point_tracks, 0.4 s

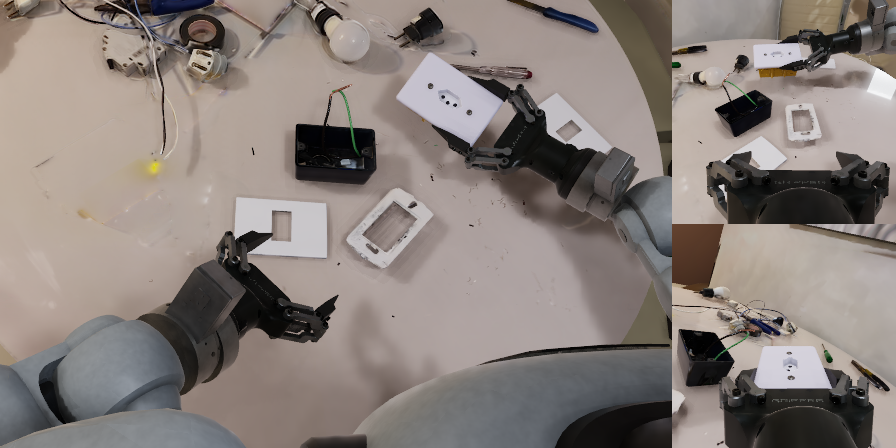R 156 -159 956, -78 -53 32, 59 -80 10, 79. L -35 46 810, 46 -27 85, 73 66 -18, 100. Camera 850, 18 -44 -88
0: (532.9, 148.6, 0.917)
1: (432.3, 133.1, 0.951)
2: (475.1, 74.0, 0.961)
10: (244.1, 303.6, 0.709)
11: (343.9, 301.4, 0.799)
12: (266.6, 228.9, 0.821)

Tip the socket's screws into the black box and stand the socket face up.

0: (463.0, 129.7, 0.890)
1: (363.8, 122.9, 0.925)
2: (386.6, 63.1, 0.902)
10: (244.3, 303.5, 0.708)
11: (344.4, 301.9, 0.799)
12: (266.3, 228.5, 0.821)
